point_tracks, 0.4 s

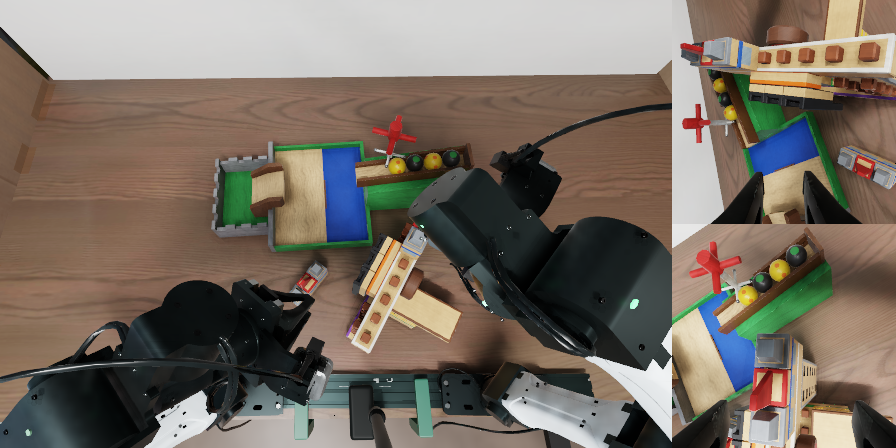R 165 -8 474, 11 -31 95, 87 48 6, 56. L -41 104 463, 64 -17 75, -24 89 40, 20. Camera 806, -2 -34 -94
0: (493.9, 253.7, 0.361)
1: (440.5, 203.0, 0.472)
2: (492.0, 232.1, 0.476)
10: (218.3, 348.0, 0.373)
11: (299.7, 320.2, 0.471)
12: (306.2, 294.7, 0.455)

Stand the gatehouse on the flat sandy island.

0: (564.0, 271.8, 0.343)
1: (481.6, 219.7, 0.454)
2: (536.6, 244.5, 0.461)
10: (229.6, 339.6, 0.371)
11: (308.8, 309.6, 0.469)
12: (310.2, 281.7, 0.456)
